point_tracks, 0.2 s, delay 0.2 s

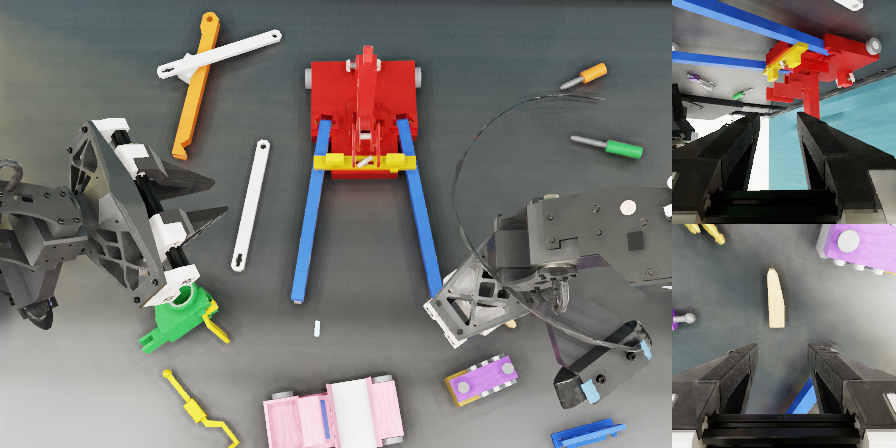R 150 64 738, 0 27 96, -82 55 -15, 33. L -114 -20 676, 64 -12 76, -46 -85 25, 23. Camera 780, -1 -27 -96
0: (520.9, 262.3, 0.622)
1: (514.0, 274.8, 0.742)
2: (470.9, 305.9, 0.733)
10: (85.4, 215.9, 0.584)
11: (195.8, 180.5, 0.681)
12: (216.4, 222.2, 0.670)

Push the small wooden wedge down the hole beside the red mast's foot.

0: (519.6, 269.0, 0.645)
1: (514.5, 279.5, 0.765)
2: (471.9, 310.8, 0.757)
10: (85.5, 215.6, 0.584)
11: (195.9, 180.3, 0.681)
12: (216.5, 222.2, 0.670)
